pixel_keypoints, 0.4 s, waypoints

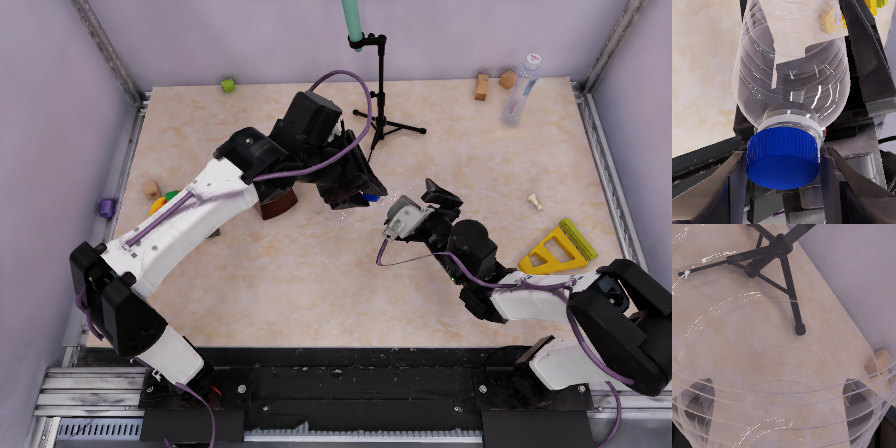R 155 -55 924, -46 -73 52, 56 -68 -46, 59. L 58 -53 805, 62 2 78, 71 -42 -56, 32. Camera 952, -4 -48 -87

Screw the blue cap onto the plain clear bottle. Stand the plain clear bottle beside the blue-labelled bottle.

R617526498574466485586445506 L494444504544452514534455493
